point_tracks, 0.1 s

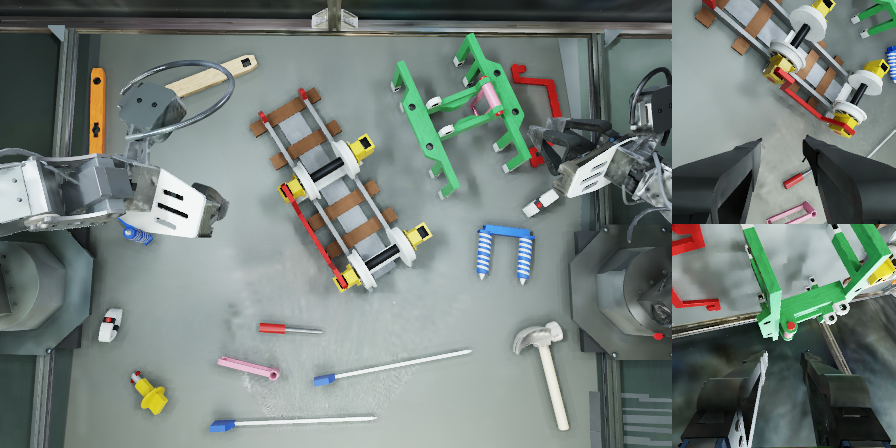R 282 -129 721, -55 -60 58, -83 36 -43, 31. L -149 -22 635, 45 -2 89, 85 30 -43, 26. Camera 845, 1 -13 -99
0: (621.0, 177.5, 0.652)
1: (556.9, 123.3, 0.732)
2: (531.8, 133.8, 0.710)
10: (130.5, 203.9, 0.528)
11: (225.5, 211.3, 0.625)
12: (196.7, 200.3, 0.645)

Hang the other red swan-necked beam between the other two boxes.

0: (627.2, 177.9, 0.664)
1: (572.1, 120.3, 0.744)
2: (544.6, 129.1, 0.725)
10: (141.0, 190.4, 0.538)
11: (235.0, 201.9, 0.633)
12: (206.1, 194.7, 0.655)
